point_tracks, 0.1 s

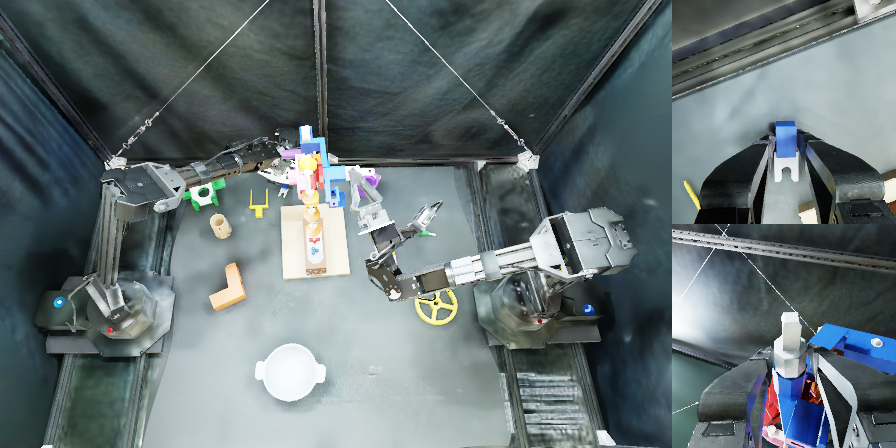R 33 -89 770, -33 -94 4, -4 6 100, 24. L -140 -112 1186, 6 19 98, 95 28 -11, 15. Camera 1043, 2 -43 -90
0: (376.2, 237.3, 0.765)
1: (355.1, 173.0, 0.748)
2: (353.1, 177.1, 0.792)
10: (277.9, 170.7, 1.069)
11: (292.1, 185.6, 1.184)
12: (280.4, 182.3, 1.188)

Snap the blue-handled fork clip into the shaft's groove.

0: (376.2, 237.3, 0.765)
1: (355.0, 173.2, 0.751)
2: (353.2, 176.9, 0.789)
10: (277.8, 169.9, 1.066)
11: (290.0, 184.4, 1.182)
12: (282.2, 182.2, 1.185)
